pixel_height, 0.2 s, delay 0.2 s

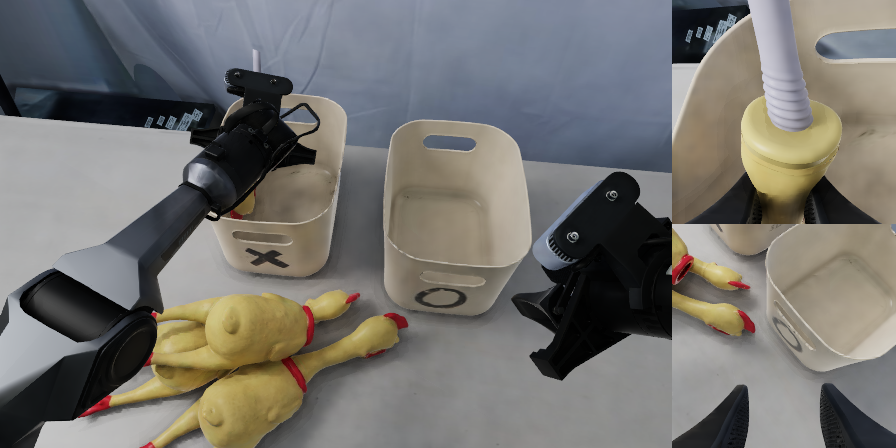R 187 407 243, -35 78 52, 72 -13 68, 42. L -123 539 557, -20 73 65, 97 25 1, 19. Camera 651, 0 79 61, 100 0 0

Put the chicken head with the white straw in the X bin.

R543288244500500500501 L254151108501501501481
